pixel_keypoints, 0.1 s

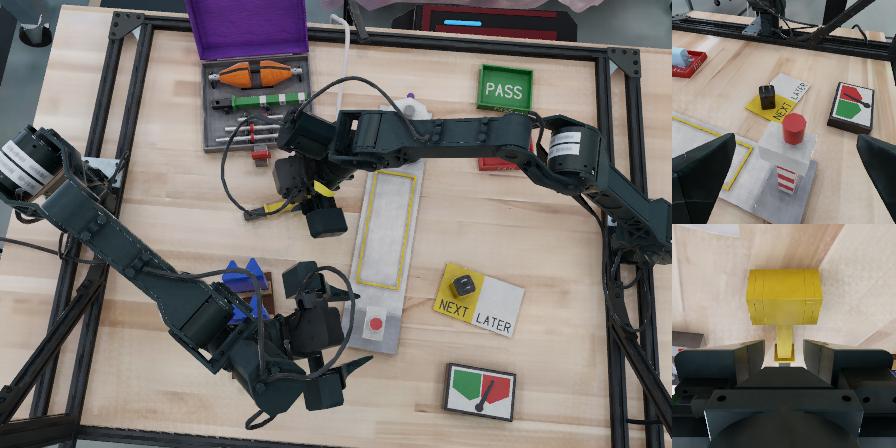R -70 -43 972, -53 36 77, 27 93 -25, 32. L 29 143 787, 84 -3 54, 20 95 -26, 80. Camera 964, 0 -26 -97

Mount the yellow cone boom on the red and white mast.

R495418504455444503462482504 L444673500529711499514600501
